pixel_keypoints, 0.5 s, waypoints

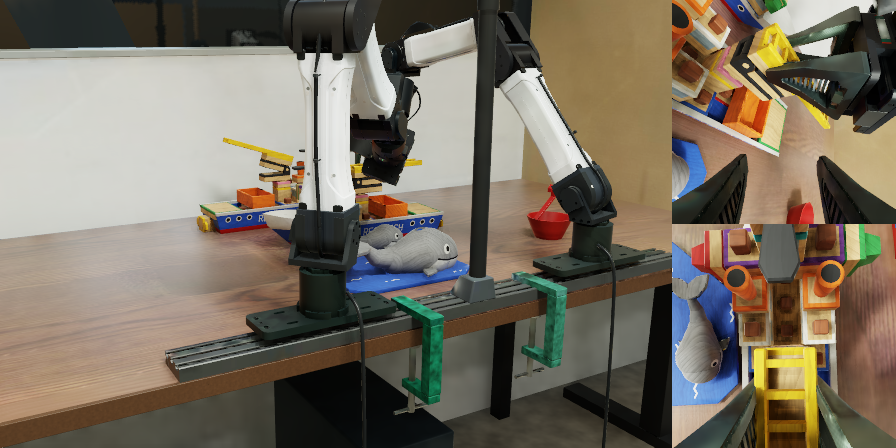R 57 -112 1420, -41 91 0, -44 -20 87, 31. L 98 -111 1323, 6 19 98, 38 -91 15, 45. Camera 379, 0 -97 -24

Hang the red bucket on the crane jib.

R551335502537419494519412511 L552384500558388500544437500
